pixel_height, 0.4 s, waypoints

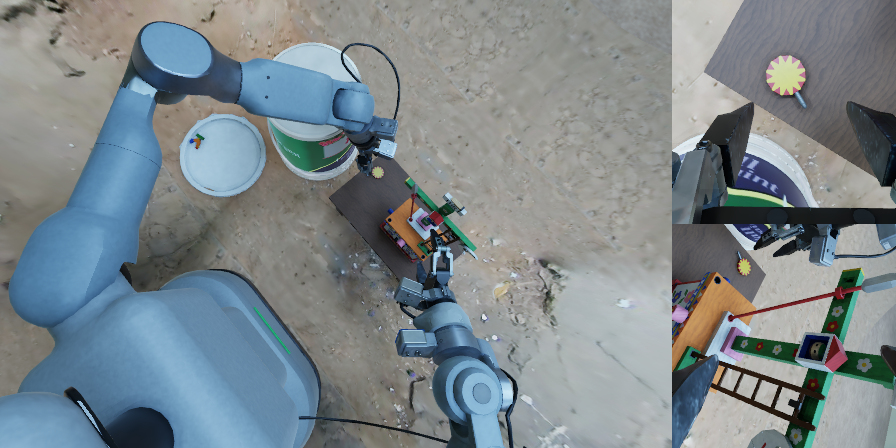R 188 731 57, -1 62 78, 10 -78 62, 100. L 108 978 317, 25 96 -12, -29 -4 -96, 60. Camera 1205, 0 99 14, 100 0 0

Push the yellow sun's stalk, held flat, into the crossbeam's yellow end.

R425246475500500500501 L372164208503498504501
